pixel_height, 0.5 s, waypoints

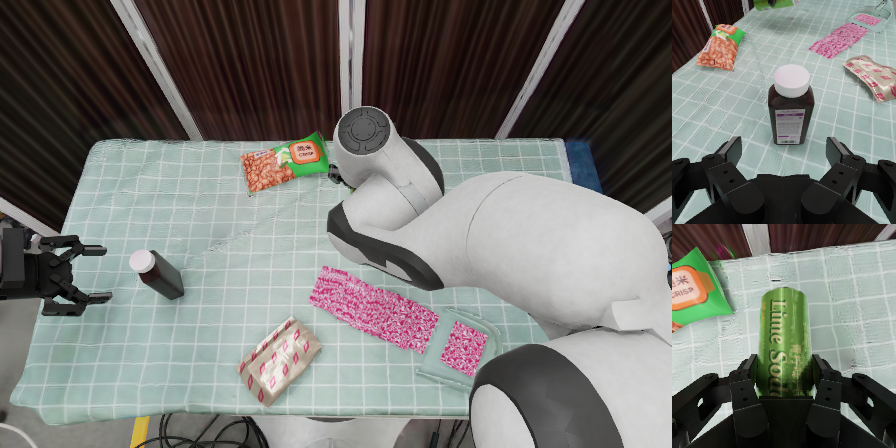R 22 767 449, 2 95 31, 99 2 -14, 51. L -460 733 253, 71 66 25, 33 1 -95, 85. Camera 869, -4 90 42, 100 5 0

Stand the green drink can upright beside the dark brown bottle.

R296198165442535515460 L105274136500500500501
